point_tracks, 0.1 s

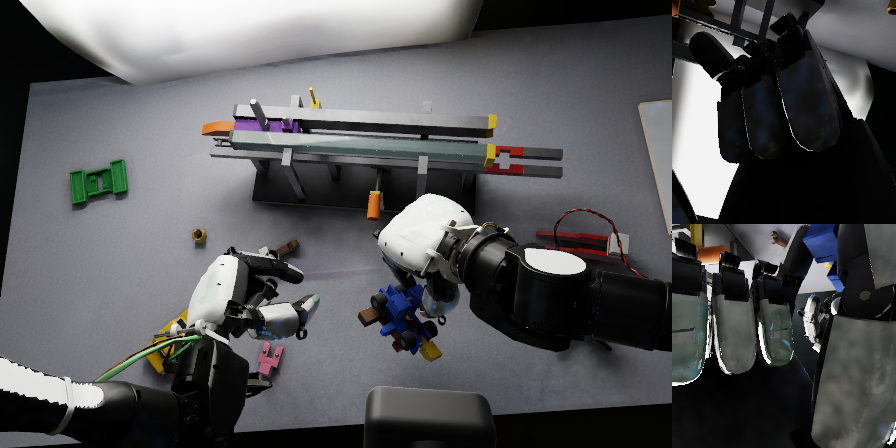R 103 88 719, -47 73 50, 51 68 -52, 21, tips 48 96 68, 50 51 73, 23 76 8, 36 74 -7, 49 74 -22. L -41 81 723, 88 -40 27, -48 -66 58, 25, tips 27 -105 64, 26 -54 66, 13 -81 2, 28 -79 -10, 44 -78 -23. Camera 852, -11 -29 -95
0: (474.9, 224.5, 0.659)
1: (409.0, 282.5, 0.730)
2: (427.9, 306.8, 0.709)
3: (0.048, 0.096, 0.068)
4: (0.050, 0.051, 0.073)
5: (0.023, 0.076, 0.008)
6: (0.036, 0.074, -0.007)
7: (0.049, 0.074, -0.022)
10: (214.4, 331.2, 0.690)
11: (295.8, 275.7, 0.736)
12: (311.9, 301.9, 0.710)
13: (0.027, -0.105, 0.064)
14: (0.026, -0.054, 0.066)
15: (0.013, -0.081, 0.002)
16: (0.028, -0.079, -0.010)
17: (0.044, -0.078, -0.023)

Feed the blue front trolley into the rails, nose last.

0: (520.7, 228.6, 0.645)
1: (447.5, 289.5, 0.708)
2: (457.2, 302.4, 0.698)
3: (0.048, 0.097, 0.068)
4: (0.050, 0.050, 0.073)
10: (214.5, 331.1, 0.690)
11: (294.9, 274.1, 0.738)
12: (313.1, 303.6, 0.708)
13: (0.027, -0.104, 0.063)
